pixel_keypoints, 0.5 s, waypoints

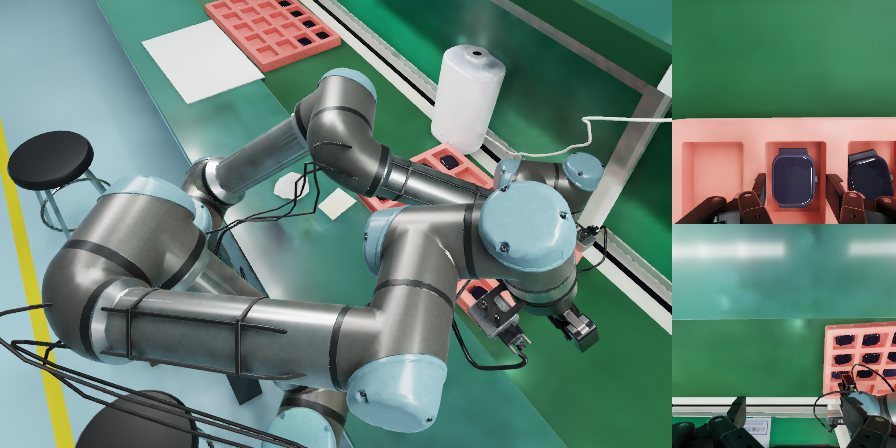R 293 116 670, 42 38 82, -49 -67 56, 87. L 480 87 1184, -1 63 78, -83 43 -36, 57. Camera 1011, 0 -63 -78

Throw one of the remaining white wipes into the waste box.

R704590500741674498682581502 L692460490671517495683503486
